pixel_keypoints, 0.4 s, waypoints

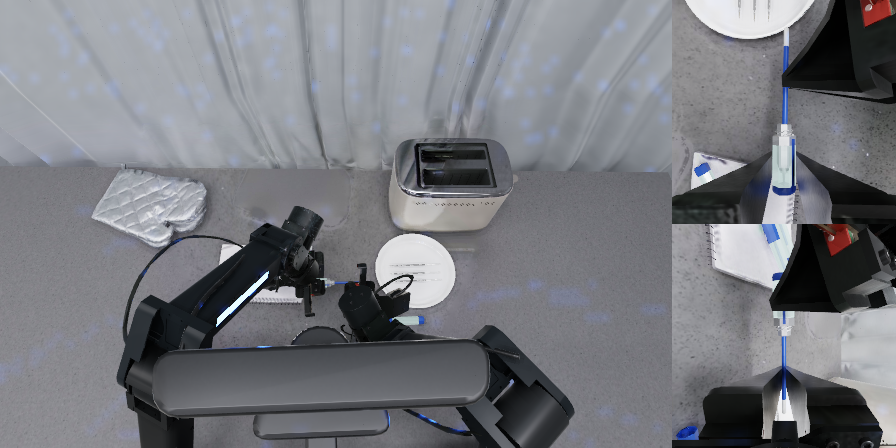R 32 130 869, -19 -35 92, 4 -93 -35, 4. L -33 124 867, 28 38 88, 6 91 -42, 18. Camera 929, -2 -47 -89

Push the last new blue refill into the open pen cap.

R528638499513607505514575494 L465562500486593504485580495
